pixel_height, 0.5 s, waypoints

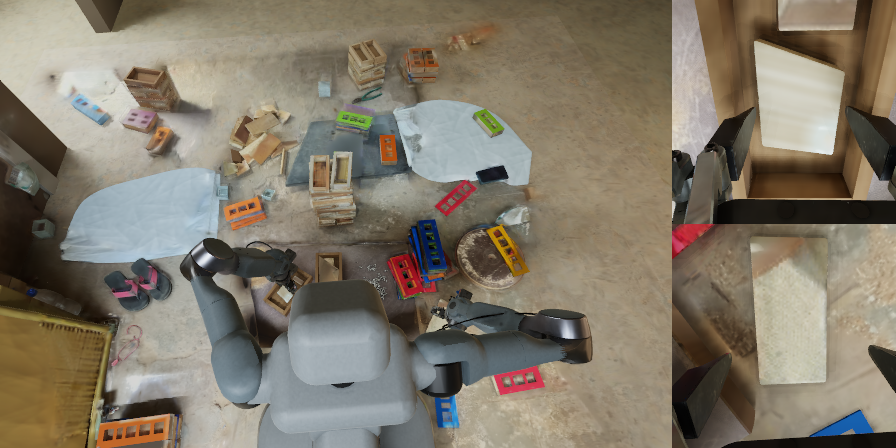R 419 1489 375, 8 98 16, 88 1 -48, 101. L -245 1505 514, 0 100 -1, 84 -1 -54, 68. Camera 1587, -2 87 49, 100 2 0

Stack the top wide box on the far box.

R446320098500500500501 L279274146517500491499
